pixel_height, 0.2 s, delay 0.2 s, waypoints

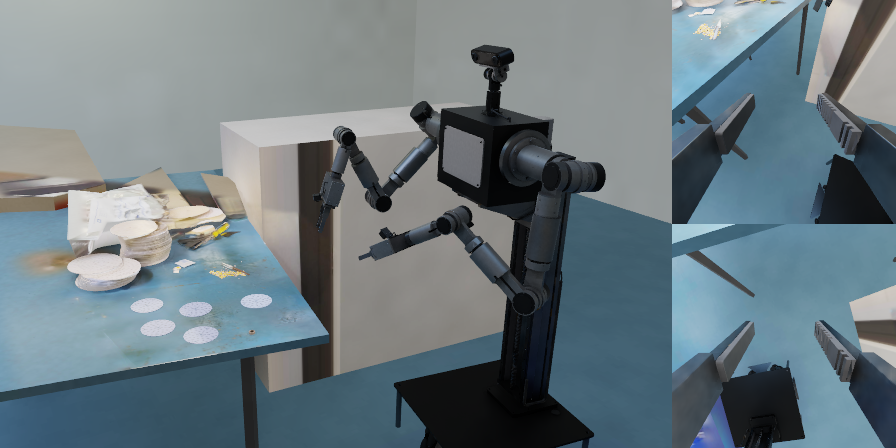R -53 749 2028, -30 95 -11, -14 7 99, 51. L 97 737 1755, -61 52 60, 70 0 71, 52. Base. Camera 837, 0 34 94, 100 0 0

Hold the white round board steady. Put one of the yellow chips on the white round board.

R320226087500500500499 L369255100500500500499 B509503500
